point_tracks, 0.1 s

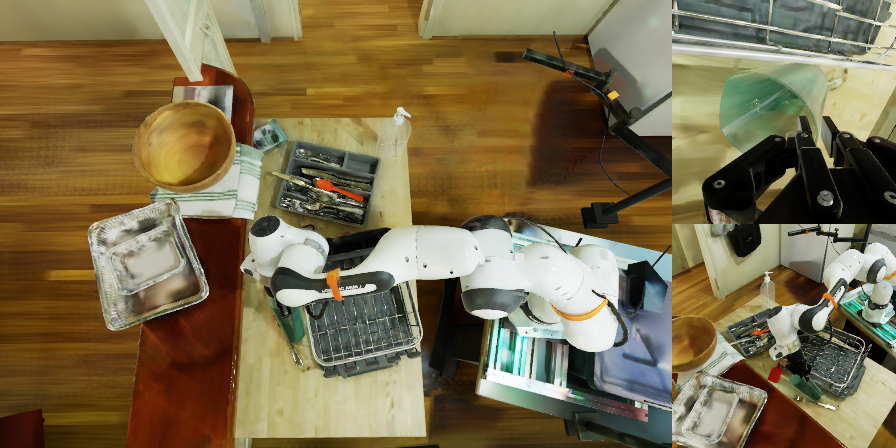R -143 246 1076, 4 71 71, 32 66 -68, 14. Camera 1239, 0 -29 -96
0: (279.0, 286.0, 0.991)
1: (283.8, 306.3, 1.088)
2: (286.6, 316.1, 1.065)

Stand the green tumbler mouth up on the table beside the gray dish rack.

0: (282.9, 304.6, 0.958)
1: (288.4, 324.7, 1.052)
2: (290.2, 331.1, 1.039)
